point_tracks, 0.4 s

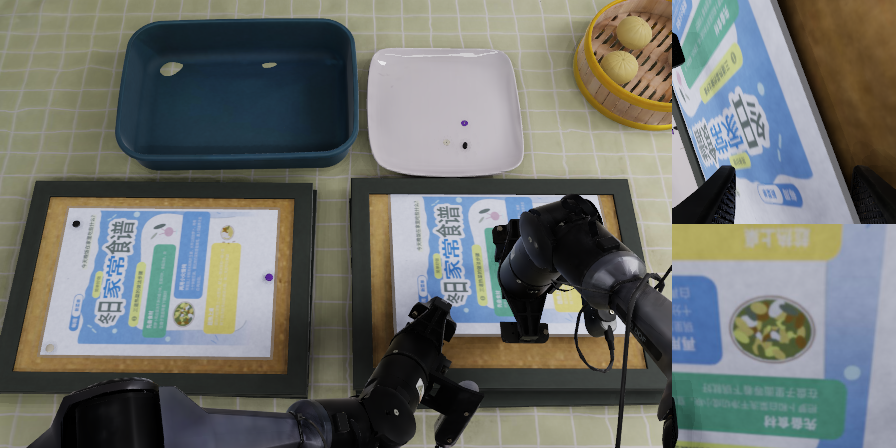R 224 91 842, 1 38 92, -1 92 -38, 96. L 120 125 824, 38 -33 87, -37 81 47, 47. Camera 866, 0 -41 -91
0: (534.9, 264.2, 0.731)
1: (505.5, 252.3, 0.865)
2: (514.2, 339.3, 0.820)
10: (404.2, 373.3, 0.721)
11: (420.1, 342.2, 0.840)
12: (443.0, 303.3, 0.809)

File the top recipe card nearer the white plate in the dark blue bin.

0: (538.7, 259.1, 0.723)
1: (507.4, 245.8, 0.856)
2: (515.7, 333.4, 0.814)
10: (410.4, 362.0, 0.724)
11: (426.1, 334.3, 0.843)
12: (448.5, 293.9, 0.813)
